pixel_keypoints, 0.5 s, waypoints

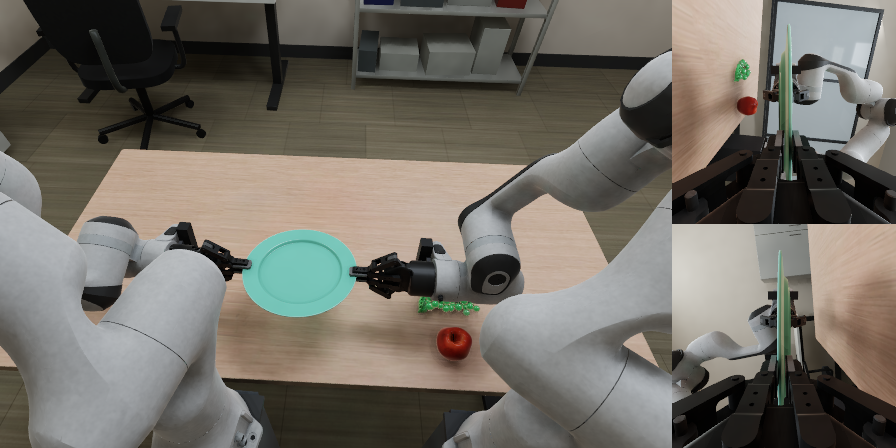R 48 107 849, -100 -7 4, -2 73 68, 7. L -201 91 859, 100 7 -4, 2 -73 -68, 7. Camera 880, 1 -66 -75

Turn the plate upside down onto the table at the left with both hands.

R578580499522566512521581484 L353556501408555514407568487
